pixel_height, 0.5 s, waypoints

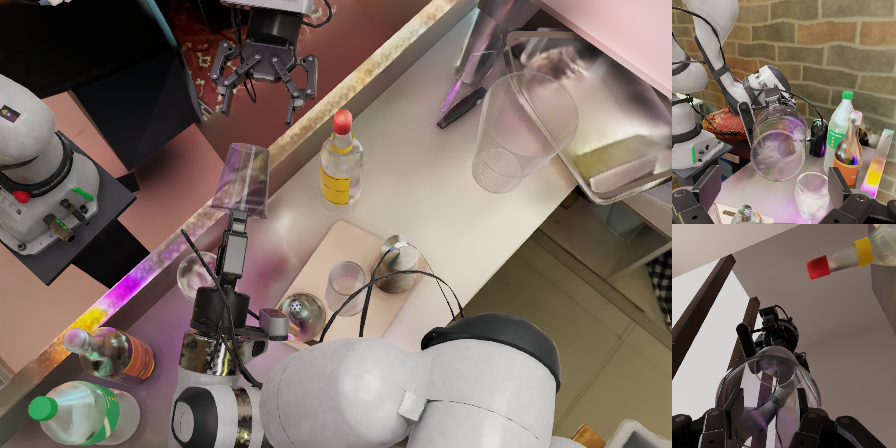R -138 865 314, 17 -25 95, -24 93 29, 48. L -114 833 439, -17 24 -96, -98 0 18, 89. Camera 1213, 0 95 32, 100 0 0

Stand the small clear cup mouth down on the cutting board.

R239211348500500500499 L252140372500500500501
